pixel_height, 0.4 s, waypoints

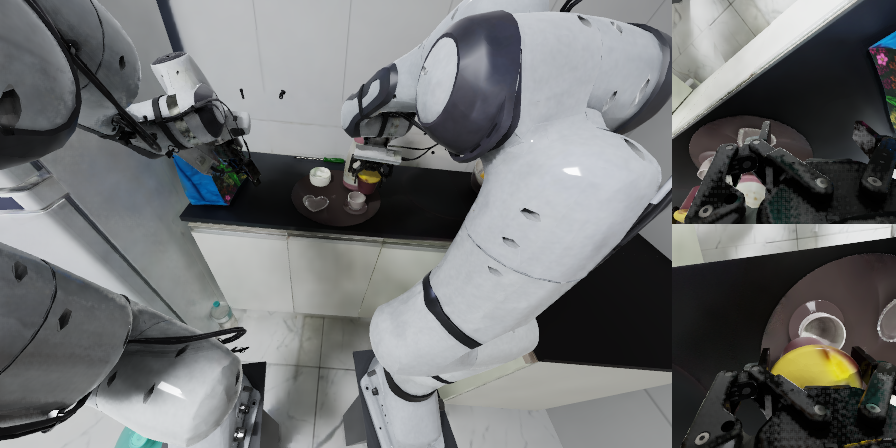R 149 485 694, 0 100 -1, -99 0 15, 86. L -243 440 620, 19 95 24, -79 0 61, 88. Camera 611, 5 71 71, 100 -7 0

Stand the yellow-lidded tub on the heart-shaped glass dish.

R327187109500492500460
